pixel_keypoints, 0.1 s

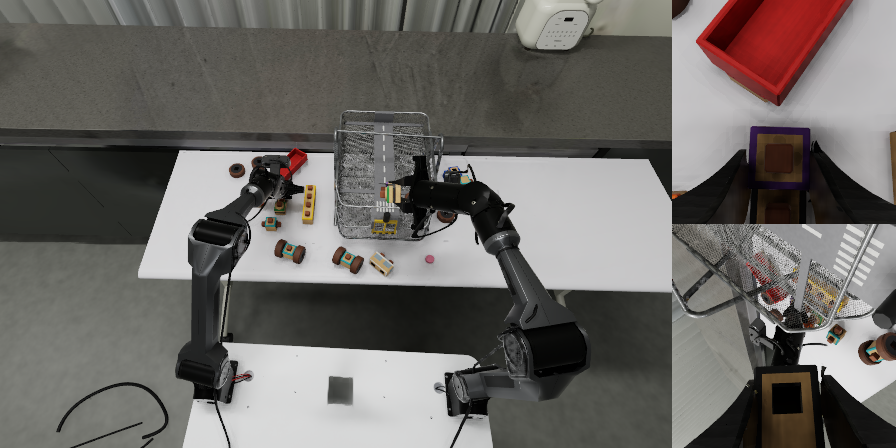R 132 -77 819, -59 -17 79, 3 97 24, 31. L -168 -101 1132, 4 2 100, 100 4 -4, 31. Camera 938, -1 -53 -85

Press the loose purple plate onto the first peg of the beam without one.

R601458500558436502558462498 L437445502451453502439452501
